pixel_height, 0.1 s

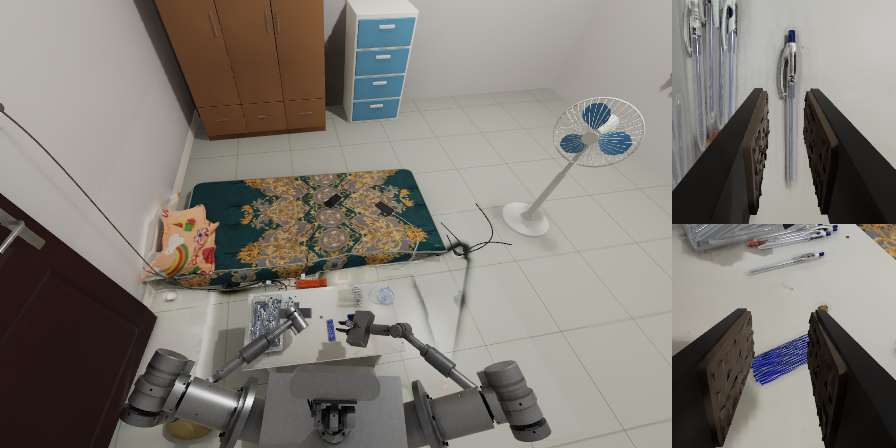R 38 1360 454, -73 62 27, 34 0 94, 25. L -171 1415 529, -1 95 31, 100 0 3, 17. Camera 1498, 1 79 62, 100 -1 0

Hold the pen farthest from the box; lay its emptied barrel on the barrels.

R340327138500500500499 L298315081500500498499
